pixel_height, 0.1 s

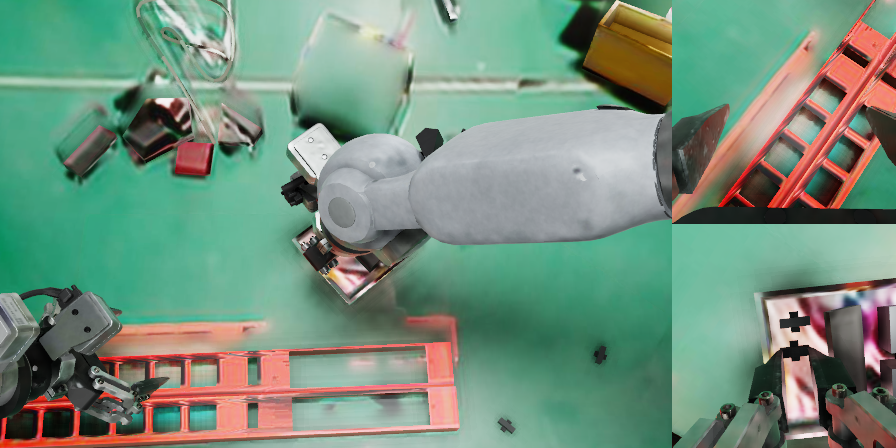R -7 962 345, -14 98 15, 76 0 65, 18. L -200 875 214, 45 82 34, 62 -1 -79, 88. Camera 991, 0 93 37, 100 0 0

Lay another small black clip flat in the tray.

R332254029500501500515 L141346116500500500501
